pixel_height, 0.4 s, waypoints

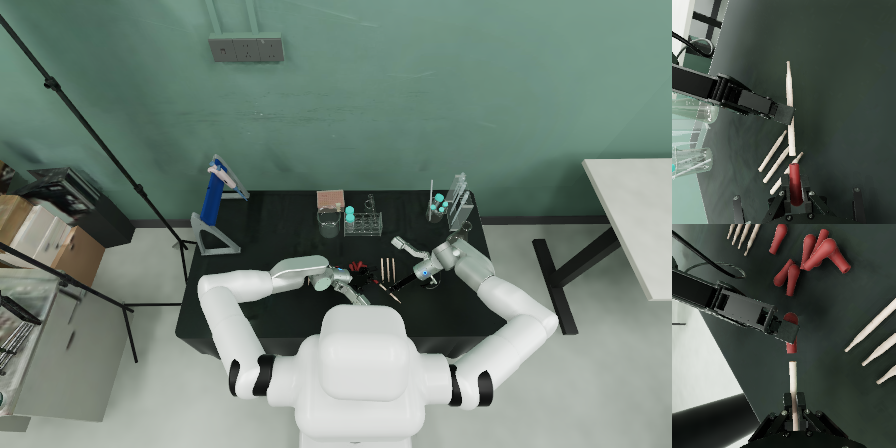R 181 1222 471, -67 72 -19, 54 64 54, 5. L 122 1223 517, 76 61 21, -45 73 -52, 12. Camera 1283, -1 85 53, 100 1 0

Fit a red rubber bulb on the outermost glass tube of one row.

R390291062500500500495 L374280061500501500488
